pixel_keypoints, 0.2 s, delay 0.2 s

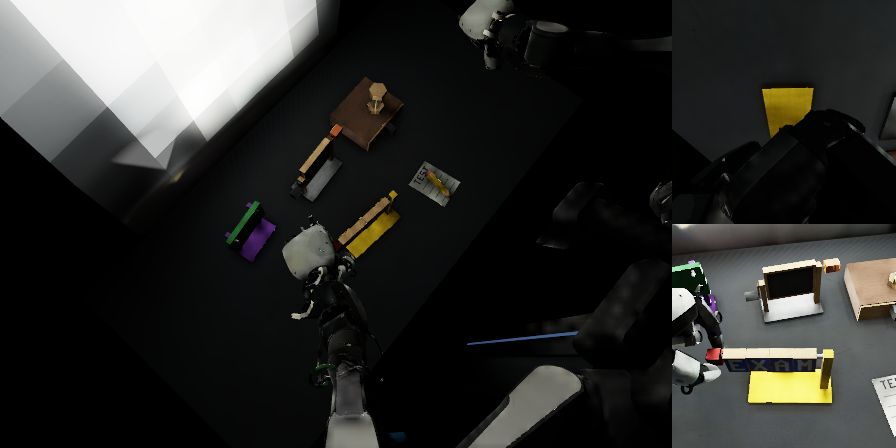R 322 -370 965, -19 35 92, -37 -89 26, 30, tips -48 -100 66, -48 -44 71, -30 -74 2, -42 -74 -12, -52 -71 -29. L 1 51 923, 45 -14 88, -66 -72 22, 26, tips 11 -95 77, 11 -43 78, 18 -73 14, 36 -72 6, 55 -70 -2. Camera 1011, 0 -29 -96

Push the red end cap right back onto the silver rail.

R679179500654260499642230501t500501500i500499500 L463565495484532498502560496t500500500i500499500r500500500
